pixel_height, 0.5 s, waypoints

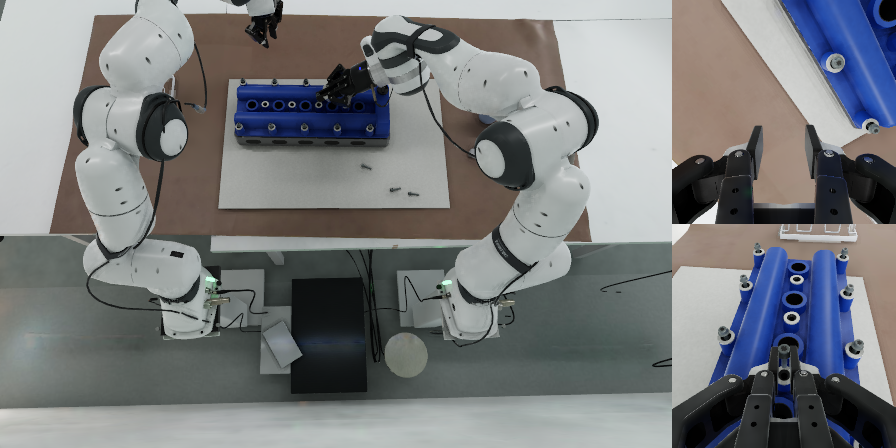R -44 1009 689, -86 50 -10, -11 0 99, 12. L -194 958 842, -1 100 -1, -57 -1 -82, 36. Camera 1149, 0 96 29, 100 0 0

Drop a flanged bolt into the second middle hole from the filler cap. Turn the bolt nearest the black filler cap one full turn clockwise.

R322099124500500500488 L269040191501412500501
